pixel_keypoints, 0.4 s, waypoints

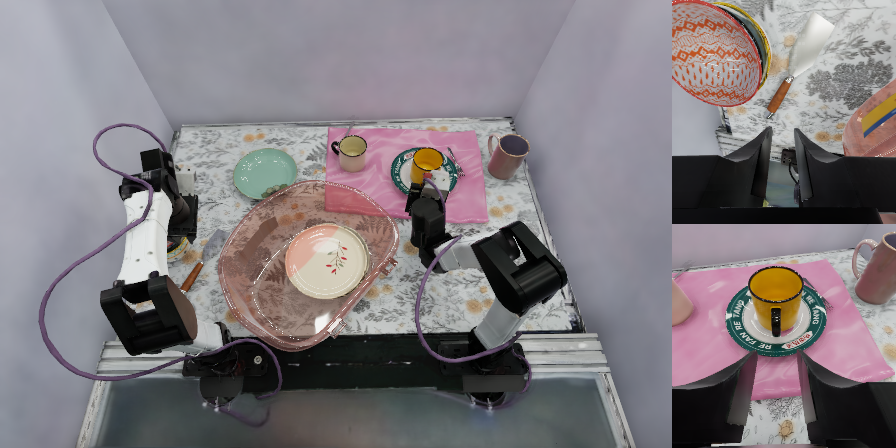R 242 -83 1028, 21 -76 61, 98 17 -13, 42. L -361 32 911, -14 26 96, 99 -2 15, 25. Camera 952, -3 -51 -86

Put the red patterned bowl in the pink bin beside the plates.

R586505500577451501602457500 L332486514354495516337493516
